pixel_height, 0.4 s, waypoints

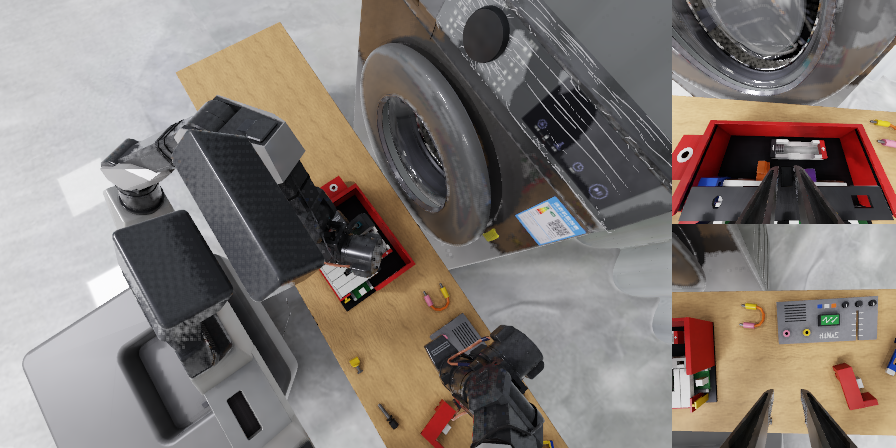R 199 675 -117, 1 100 1, 52 1 -85, 21. L 55 724 146, 44 85 29, 58 -2 -82, 9. Camera 1167, 0 97 23, 100 0 0

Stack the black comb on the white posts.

R439364491500500500501 L361237432500501500491
